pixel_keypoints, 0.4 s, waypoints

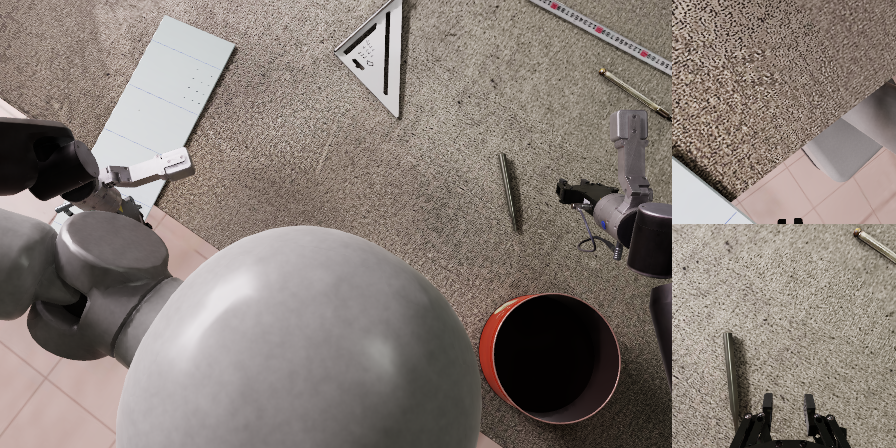R 403 -64 930, 1 -34 94, 100 2 0, 29. L -345 12 1002, 16 34 93, 38 85 -37, 7. Camera 1023, 0 -15 -99

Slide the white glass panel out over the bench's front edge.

R769477500722443500754444500 L256516476309565474278517489
